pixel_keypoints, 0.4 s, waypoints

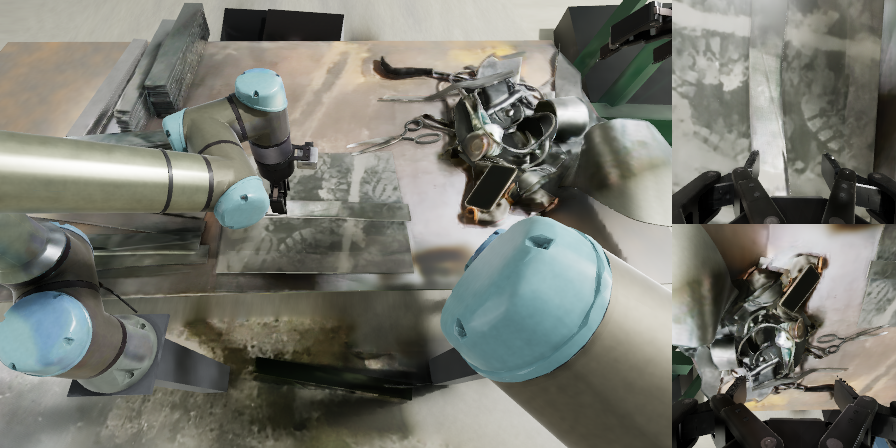R 481 -278 530, -4 2 100, -100 -1 -4, 88. L -126 -58 772, -1 51 86, 0 86 -51, 65. Camera 747, 1 -50 -87

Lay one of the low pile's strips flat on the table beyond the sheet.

L380395567391463560396427554
